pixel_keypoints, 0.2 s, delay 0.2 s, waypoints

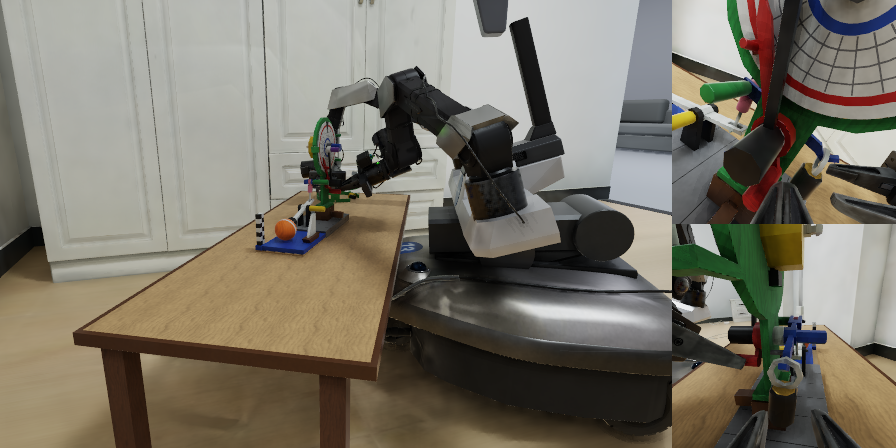R -35 -100 1243, -13 49 -86, -99 -3 13, 31. L 10 -98 1173, -90 35 25, -5 -66 75, 0. Camera 600, 0 -97 -25

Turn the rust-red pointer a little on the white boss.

R494425500495449500481448499 L542426494501447493502454493
